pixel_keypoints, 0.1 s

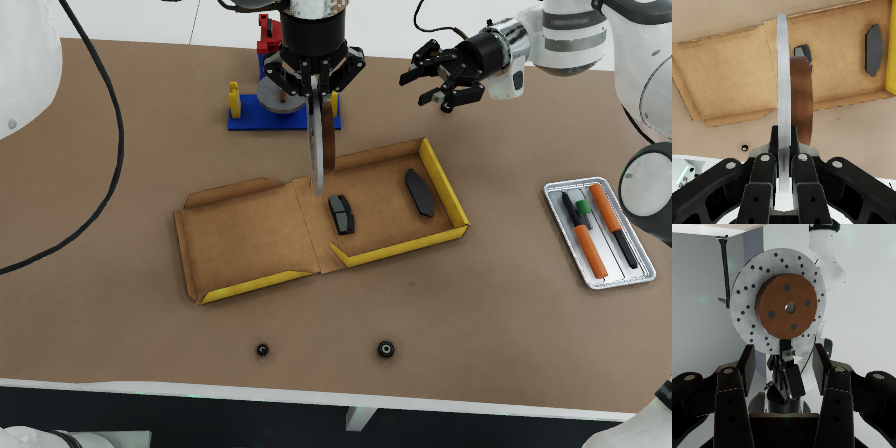R 130 -223 795, -84 46 -30, 55 74 -39, 49. L -29 -168 676, -2 49 87, 99 -9 7, 10. Camera 837, 4 -49 -87

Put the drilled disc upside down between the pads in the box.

R633259500565278501592320499 L495203504500311502486309505
